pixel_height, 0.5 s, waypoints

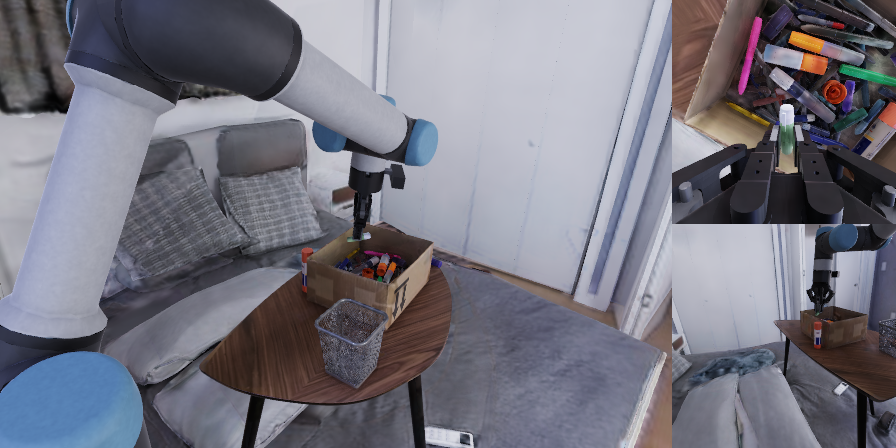R 55 413 866, -10 99 3, -6 2 -100, 11. Camera 544, 0 42 91, 100 -1 0

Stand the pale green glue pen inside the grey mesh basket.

R327237167476526441489
